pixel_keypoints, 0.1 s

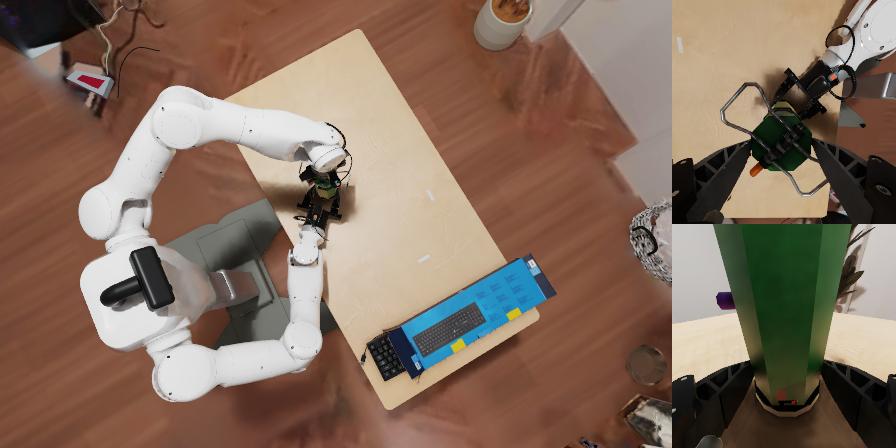R -33 -118 1411, 25 -89 39, 97 26 -3, 68. L -33 -149 1229, 0 14 99, -86 50 -7, 70. Camera 1407, 0 -14 -99

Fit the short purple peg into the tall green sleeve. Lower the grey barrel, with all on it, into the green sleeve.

R481495500480444500501452500 L487407500478434500500414500
